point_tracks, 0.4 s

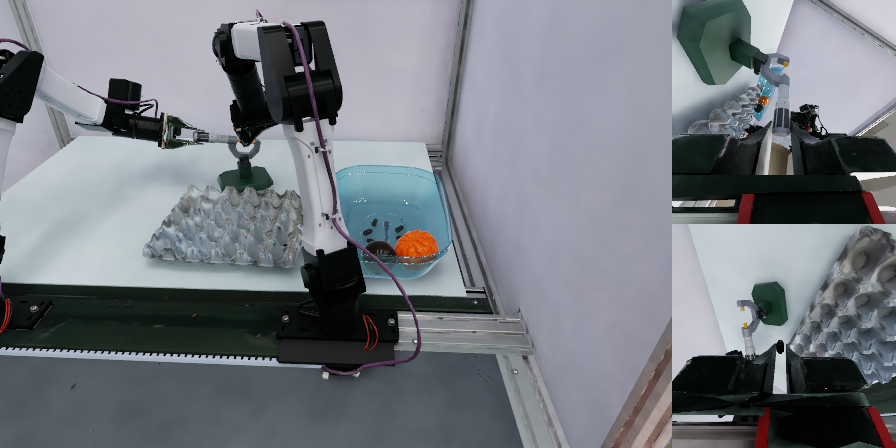R -194 -187 1014, 10 51 86, 20 83 -52, 12. L -323 -206 1087, 96 11 26, 16 -97 -17, 24. Camera 565, 0 -84 -55
0: (232.4, 98.7, 0.911)
1: (247.4, 133.8, 1.022)
2: (248.9, 144.4, 1.006)
10: (145.0, 128.9, 1.056)
11: (200.2, 127.6, 1.083)
12: (198.2, 146.4, 1.091)

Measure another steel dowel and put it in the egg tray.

0: (218.3, 141.2, 0.845)
1: (240.0, 190.3, 0.928)
2: (242.9, 194.8, 0.913)
10: (147.6, 127.2, 1.060)
11: (201.9, 130.3, 1.097)
12: (201.2, 138.7, 1.102)
